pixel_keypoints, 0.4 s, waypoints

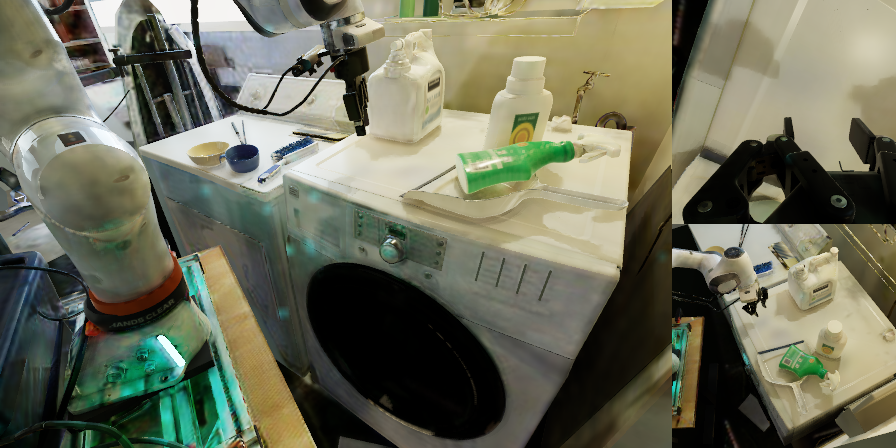R 61 -224 746, 23 78 58, 21 -62 75, 51. Camera 441, -7 -82 -57

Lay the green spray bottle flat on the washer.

R552262441560359437563339449
